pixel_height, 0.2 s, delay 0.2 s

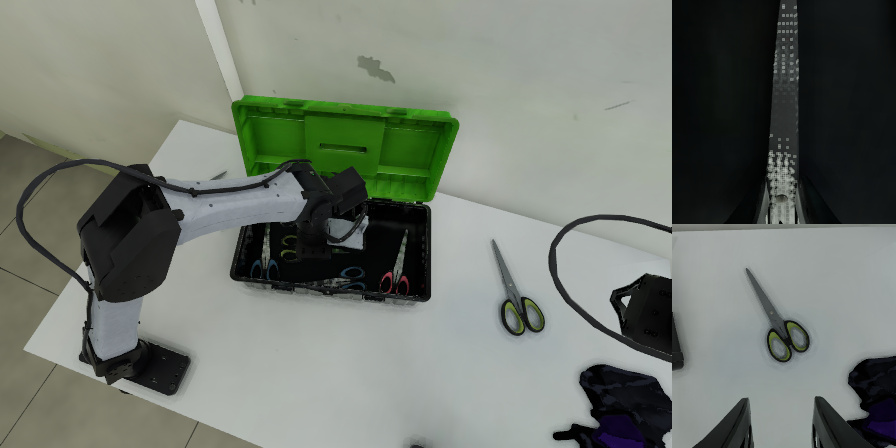R 343 402 86, 15 88 45, 94 0 -33, 32. L -42 703 265, 0 100 0, 0 0 -100, 15. Camera 718, 0 91 42, 100 0 0

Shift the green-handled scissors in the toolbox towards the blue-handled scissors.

R636302316500500500499 L316246039499497502485
